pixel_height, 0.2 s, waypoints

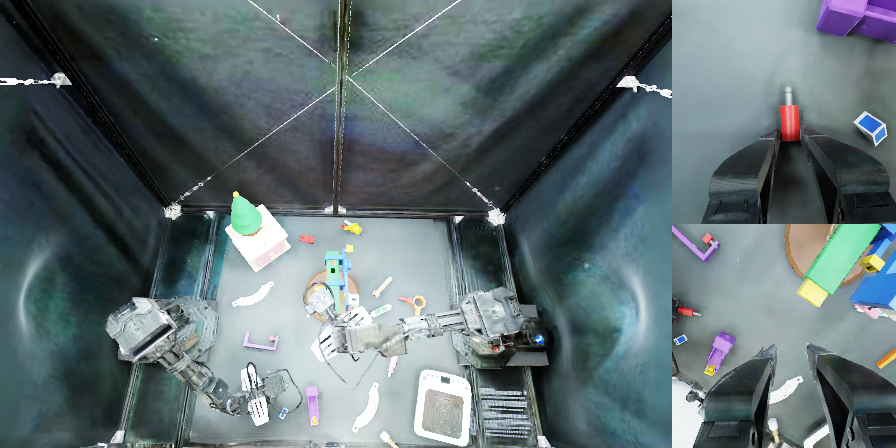R 18 985 175, -18 95 25, 79 -1 61, 21. L -156 1241 50, 48 86 19, 37 -1 -93, 13. Camera 1256, 2 90 44, 100 -2 0

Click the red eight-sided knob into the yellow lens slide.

R335332266504496497499 L274390022500500500487
